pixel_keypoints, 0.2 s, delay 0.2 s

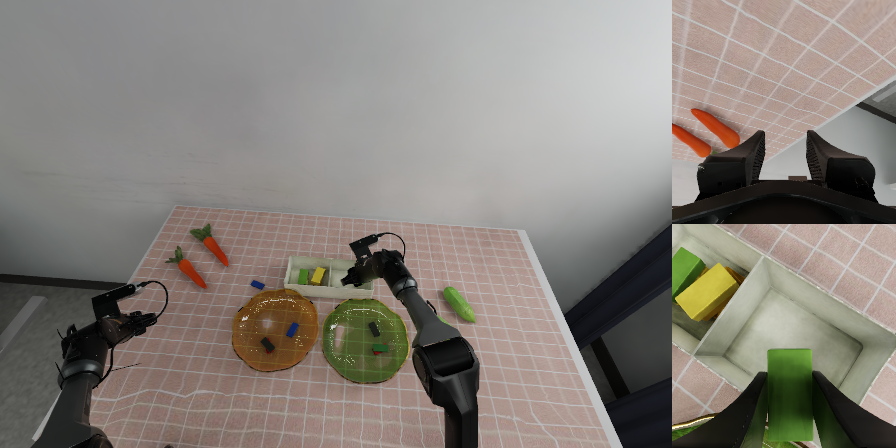R 60 156 958, -28 31 91, 86 -35 38, 27. L -509 252 788, -27 18 95, -90 31 -32, 36. Camera 903, 3 -68 -73

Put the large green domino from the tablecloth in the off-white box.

R514562496496570504507564497 L278661500285658500309644500
